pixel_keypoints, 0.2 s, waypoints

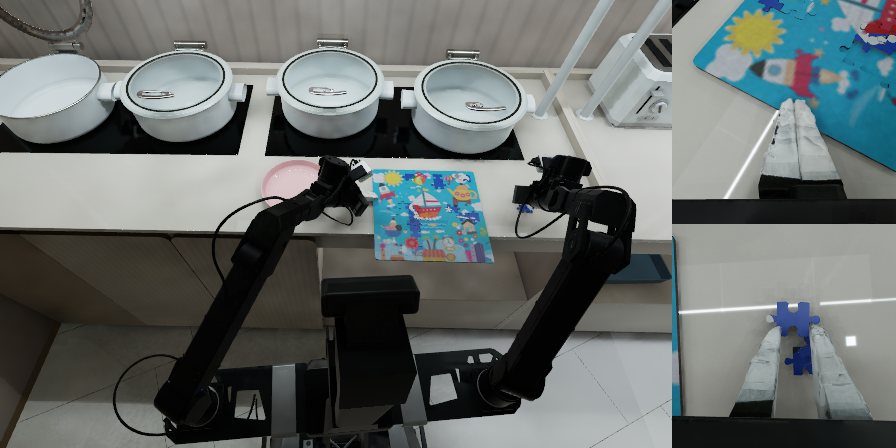R 511 -83 974, 7 -17 98, 99 9 -6, 24. L 106 -78 999, 76 -6 64, 46 75 -48, 0. Camera 809, 0 -55 -84

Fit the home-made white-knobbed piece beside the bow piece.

R697462495662458493674455499
